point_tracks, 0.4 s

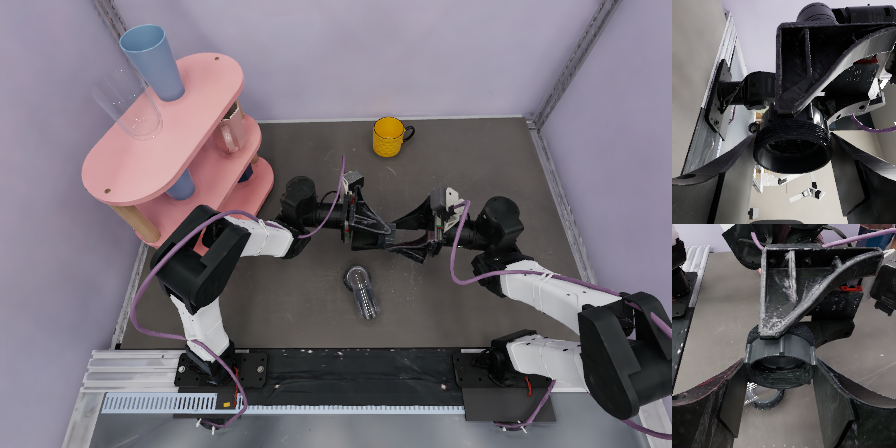R 119 24 740, -99 -10 9, 13 -86 50, 51. L 99 23 748, 99 9 -8, -3 -50 -86, 57. Camera 854, -4 -49 -87
0: (452.6, 241.5, 0.729)
1: (392.4, 250.9, 0.723)
2: (394.2, 220.8, 0.758)
10: (326.6, 229.8, 0.758)
11: (385.2, 225.7, 0.715)
12: (382.0, 243.2, 0.781)

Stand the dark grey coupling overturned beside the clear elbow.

0: (452.6, 241.5, 0.729)
1: (391.9, 259.3, 0.713)
2: (394.7, 213.3, 0.767)
10: (326.6, 229.8, 0.758)
11: (384.3, 230.5, 0.732)
12: (382.8, 239.0, 0.763)
